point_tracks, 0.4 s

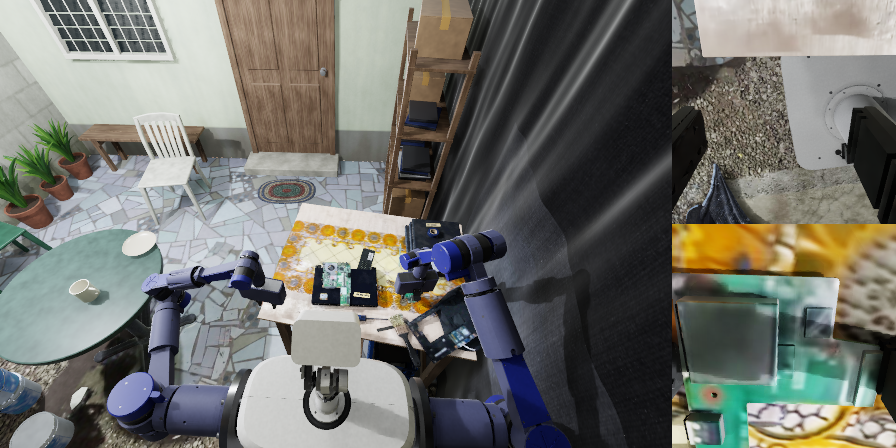R 305 292 1192, 0 67 74, -99 8 -7, 61. L -242 283 1031, 0 67 75, 98 16 -14, 47. Camera 1096, 0 -67 -74
0: (416.6, 280.1, 1.103)
1: (420.2, 294.5, 1.195)
2: (401.0, 296.4, 1.190)
10: (260.9, 287.0, 0.941)
11: (276.4, 305.9, 1.026)
12: (258.6, 302.3, 1.035)

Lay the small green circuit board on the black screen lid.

0: (417.8, 273.9, 1.067)
1: (416.5, 289.8, 1.158)
2: (406.7, 290.8, 1.155)
10: (260.9, 287.0, 0.941)
11: (276.4, 305.9, 1.026)
12: (258.6, 302.2, 1.035)
